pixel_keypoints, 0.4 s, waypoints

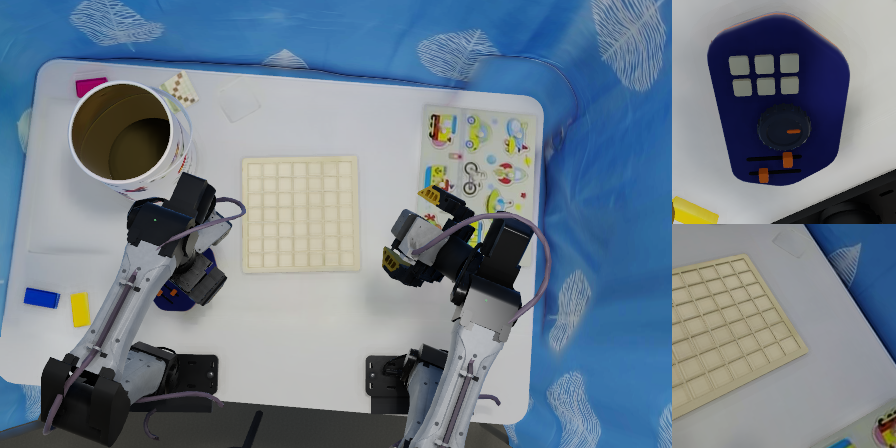R 110 1 1159, -61 -48 63, 50 -85 -16, 94. L -254 73 1250, -11 26 96, 78 62 -8, 93. Camera 1364, 0 -14 -99

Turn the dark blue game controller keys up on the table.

done
